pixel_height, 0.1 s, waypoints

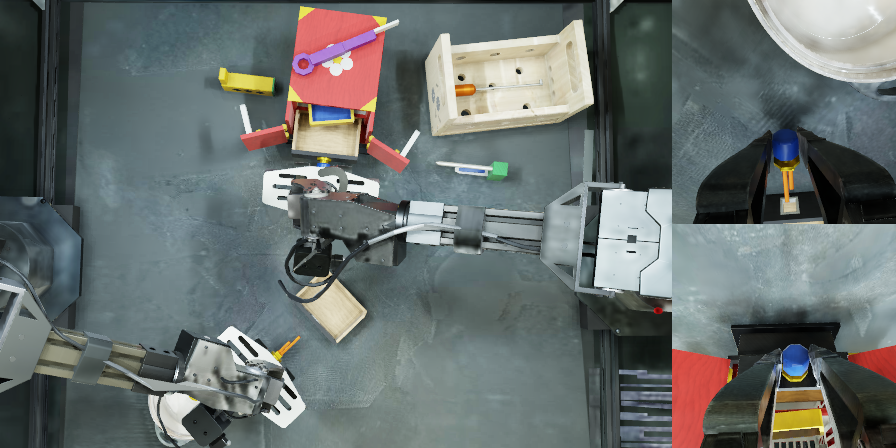R -5 870 129, 2 94 34, -100 -1 10, 18. L -86 922 -148, -3 100 -3, -69 0 73, 17. Camera 952, 2 100 7, 100 -2 0

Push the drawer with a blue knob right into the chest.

R328146078501500499482 L268366030500500500483
